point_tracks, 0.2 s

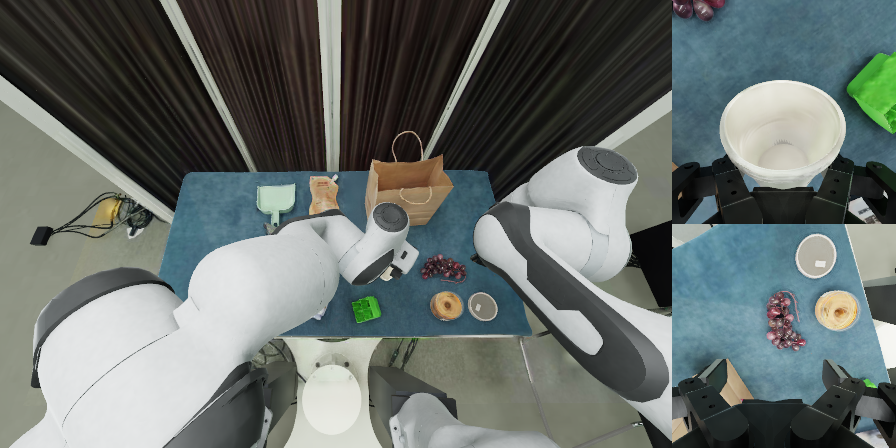R 347 43 646, 0 37 93, -39 86 -34, 85. L 121 120 812, 5 41 91, -57 76 -31, 58. Camera 870, -1 -39 -92
0: (509.4, 223.6, 0.534)
1: (483.9, 223.4, 0.664)
2: (474.8, 261.5, 0.628)
10: (379.8, 251.0, 0.703)
11: (369.0, 274.1, 0.800)
12: (382.4, 253.3, 0.825)

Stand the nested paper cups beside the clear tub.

0: (509.3, 223.6, 0.534)
1: (484.0, 223.5, 0.663)
2: (474.9, 261.5, 0.628)
10: (380.1, 251.6, 0.709)
11: (377.6, 279.6, 0.795)
12: (390.7, 258.6, 0.820)
